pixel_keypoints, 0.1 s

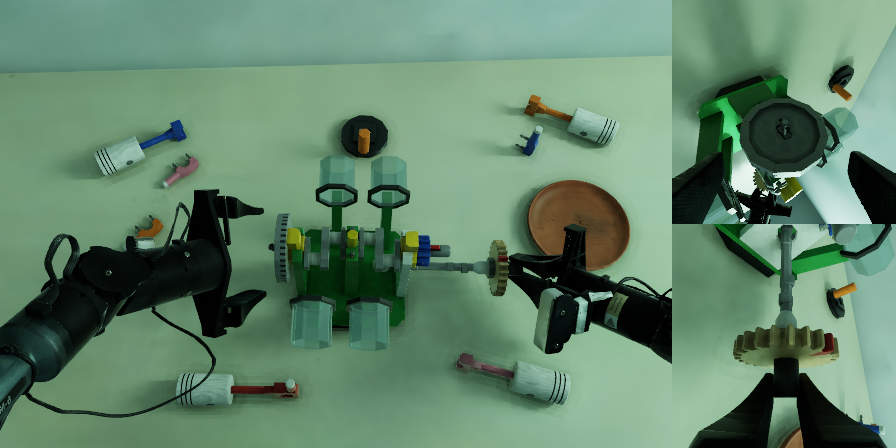R 249 60 853, -63 -30 71, 2 -93 -37, 18. L -102 36 756, 54 -12 83, -3 -99 -12, 96. Camera 855, -1 -44 -90

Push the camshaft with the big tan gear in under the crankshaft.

R758617500676576496677555503 L341571500413472500418614500
